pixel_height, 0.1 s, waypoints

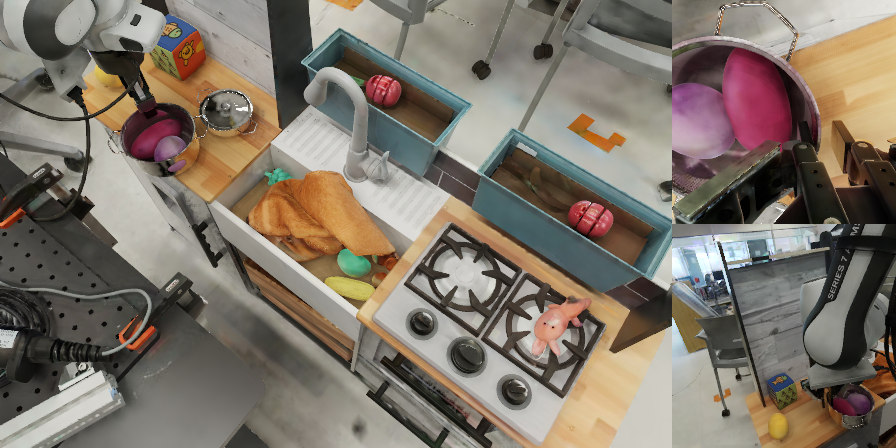R -336 705 583, 1 100 0, -54 1 84, 21. Camera 766, 0 90 44, 100 0 0

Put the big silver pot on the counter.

R148104058501498501499
